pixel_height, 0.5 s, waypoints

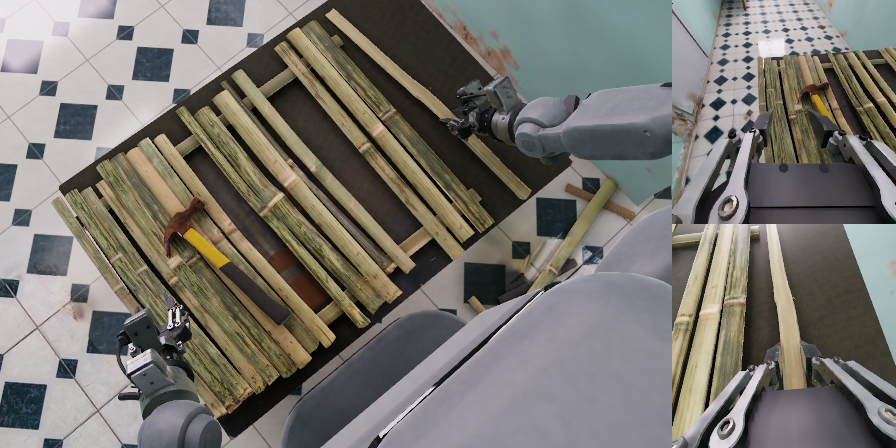R 237 1129 519, -38 82 43, 76 0 66, 28. L -310 975 107, -38 65 66, 87 0 50, 50. Camera 1157, 0 97 24, 100 0 0

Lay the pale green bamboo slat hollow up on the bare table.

R446120015499500501472 L153304181500500500501
